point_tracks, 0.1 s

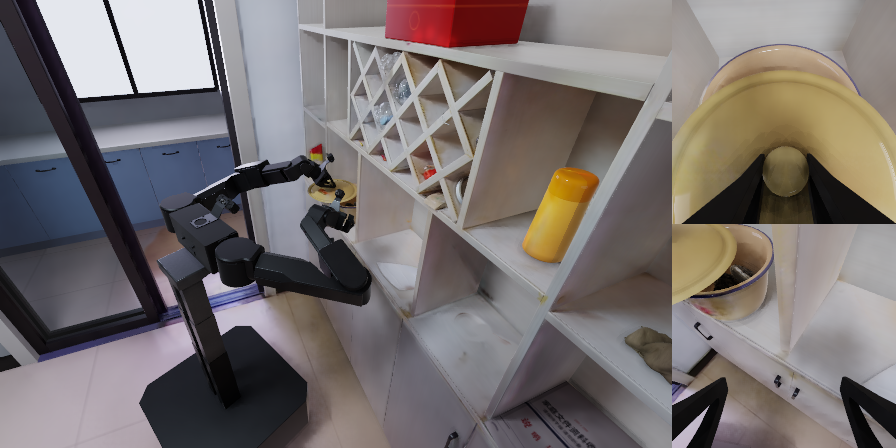R 25 -14 1255, 47 11 88, 82 32 -47, 89. L -16 -179 1459, 72 42 55, 30 54 -79, 32. Base. Camera 440, 0 -83 -56
0: (327.3, 216.5, 1.150)
1: (331.1, 216.0, 1.281)
2: (354.5, 225.1, 1.230)
10: (312.0, 170.3, 1.393)
11: (334.0, 186.6, 1.439)
12: (330.7, 181.5, 1.480)
base: (0.000, 0.000, 0.000)

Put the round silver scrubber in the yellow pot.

0: (327.3, 216.4, 1.150)
1: (331.0, 215.8, 1.281)
2: (354.6, 224.9, 1.229)
10: (312.1, 170.2, 1.393)
11: (333.5, 185.5, 1.448)
12: (331.4, 182.4, 1.473)
